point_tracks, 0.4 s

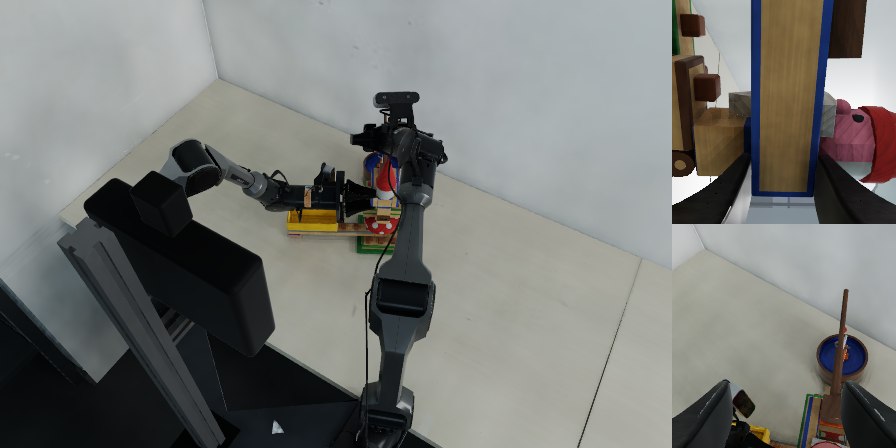R 93 -186 1140, -23 -28 93, 97 -4 23, 57. L 79 -59 1286, 100 3 -4, -1 -61 -79, 31. Camera 1176, -1 -61 -79
0: (400.9, 141.8, 1.028)
1: (363.3, 133.6, 1.132)
2: (399.1, 133.6, 1.149)
10: (318.4, 197.1, 1.290)
11: (370.4, 191.5, 1.265)
12: (369.5, 205.7, 1.306)

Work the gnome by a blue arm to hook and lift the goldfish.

0: (400.8, 141.8, 1.028)
1: (363.0, 133.6, 1.131)
2: (399.1, 133.6, 1.149)
10: (318.4, 198.9, 1.287)
11: (370.5, 194.3, 1.264)
12: (369.8, 205.8, 1.302)
